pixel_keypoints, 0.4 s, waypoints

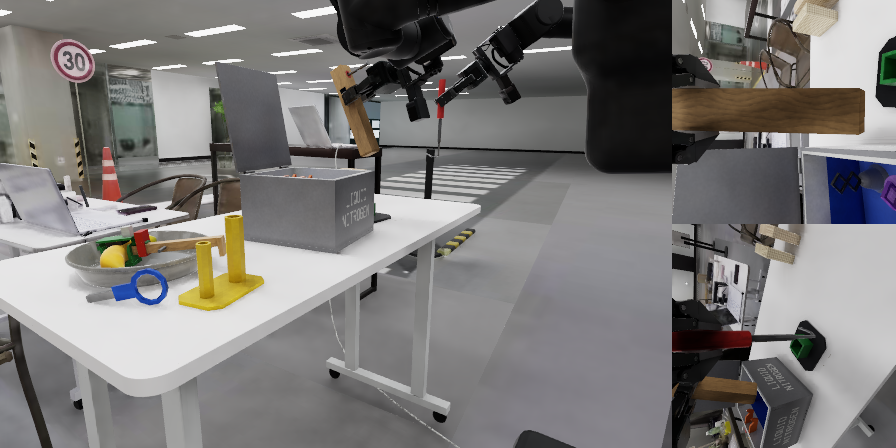R 286 -333 1079, -77 62 16, -3 22 -98, 18. L 42 -307 980, -72 28 64, -61 20 -77, 36. Camera 240, 0 -97 -23

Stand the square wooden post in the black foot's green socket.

R642271500605317494606315507 L568355587524361587534361572
